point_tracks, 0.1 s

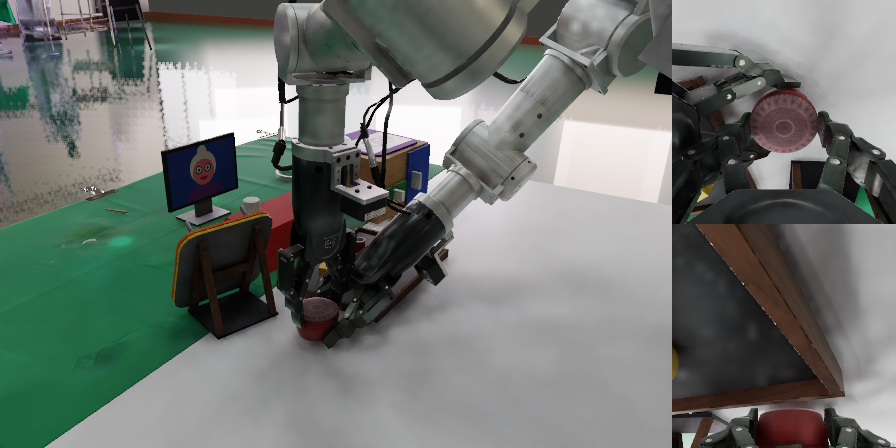R -28 147 870, -71 67 -20, 53 34 -77, 60. L -27 120 858, -4 90 44, -75 27 -61, 63. Camera 501, 0 -91 -40
0: (375.3, 269.4, 0.894)
1: (302.8, 313.9, 0.901)
2: (331.4, 340.6, 0.839)
10: (318.7, 233.4, 0.806)
11: (293.6, 319.6, 0.833)
12: (338.3, 299.0, 0.883)

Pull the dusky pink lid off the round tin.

0: (375.4, 269.4, 0.893)
1: (309.8, 320.5, 0.885)
2: (323.7, 333.5, 0.855)
10: (318.6, 233.4, 0.806)
11: (305.2, 314.4, 0.845)
12: (327.9, 304.0, 0.871)
